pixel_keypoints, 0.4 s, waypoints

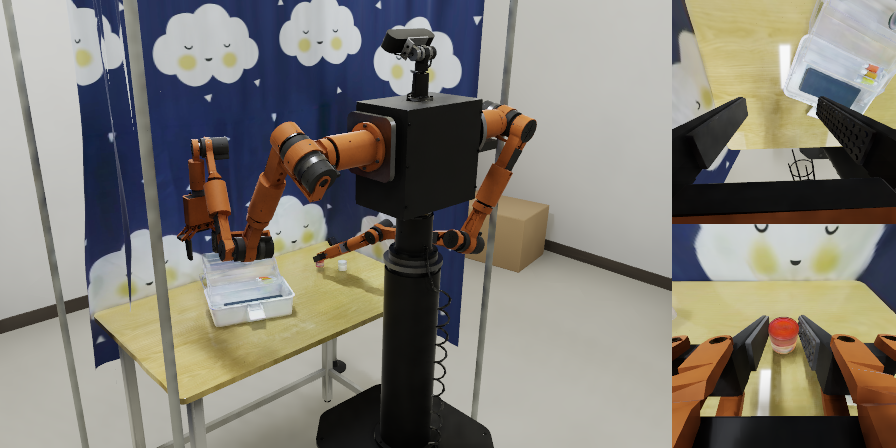R -59 125 2235, -54 26 80, 77 -23 60, 32. L -393 94 1765, -2 93 37, 76 -23 60, 73. Camera 935, 0 -94 -34

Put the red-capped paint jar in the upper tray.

R498494476475509478484505476 L365491500382541500354553500
